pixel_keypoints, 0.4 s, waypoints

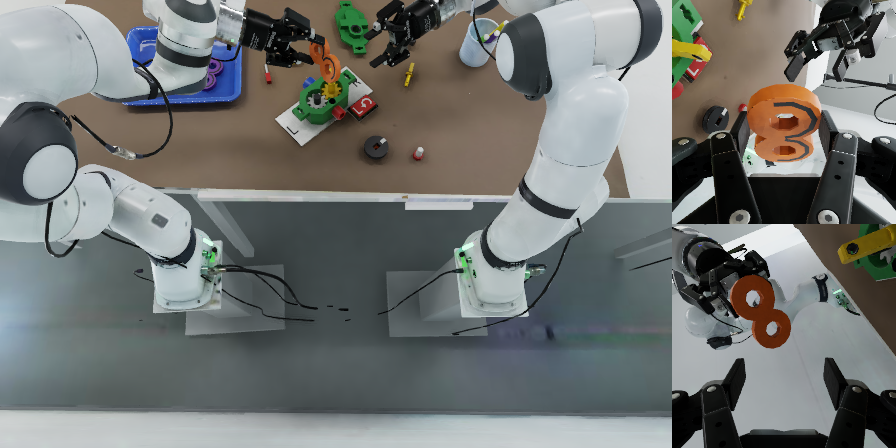R 79 -396 950, -80 58 -13, 24 52 82, 71. L -46 -386 925, 90 14 42, 44 -36 -82, 58. Camera 1001, 1 -31 -95

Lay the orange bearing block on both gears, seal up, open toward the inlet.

R594182430543222474561263480 L443185500490234540479245500
